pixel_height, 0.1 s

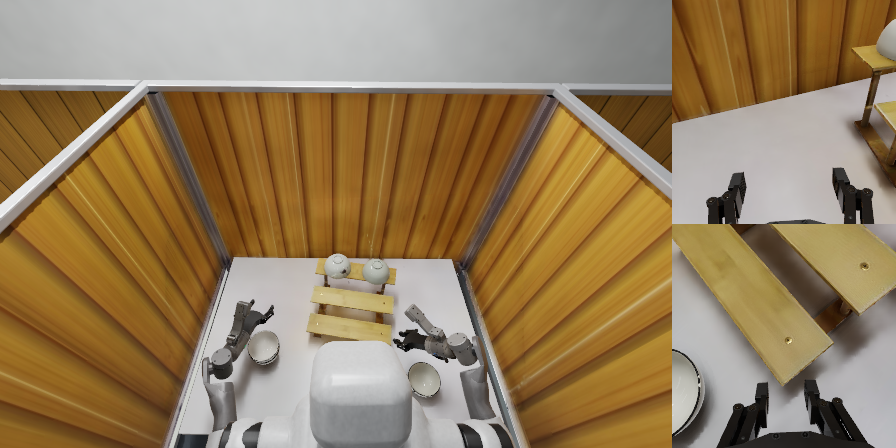R 230 1067 460, -55 71 45, 69 8 72, 30. L -273 1031 568, 27 26 93, 96 0 -28, 72. Camera 1219, 0 72 69, 100 0 0

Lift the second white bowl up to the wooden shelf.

R387352129492482501499
